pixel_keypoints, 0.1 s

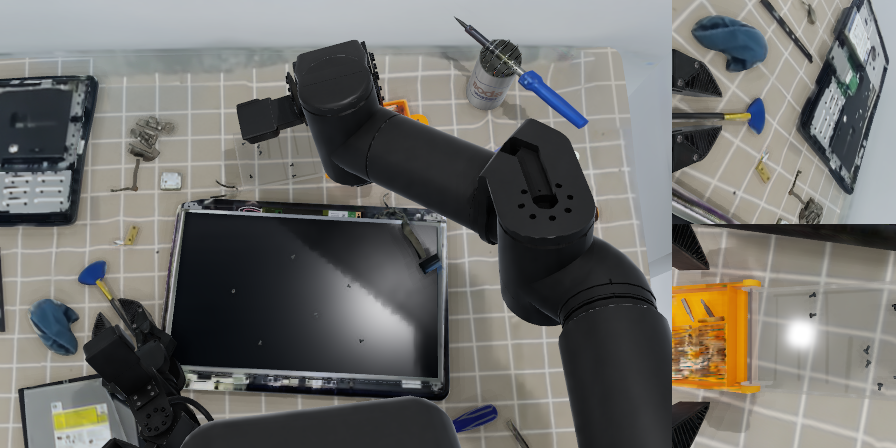R 29 -121 1163, 14 20 97, -21 -95 23, 108. L -289 121 1094, -47 -49 73, 80 -58 13, 28. Camera 1109, 0 -23 -97

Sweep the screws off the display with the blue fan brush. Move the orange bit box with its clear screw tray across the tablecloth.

R509330500529436501510309500 L311722504296624503269653504
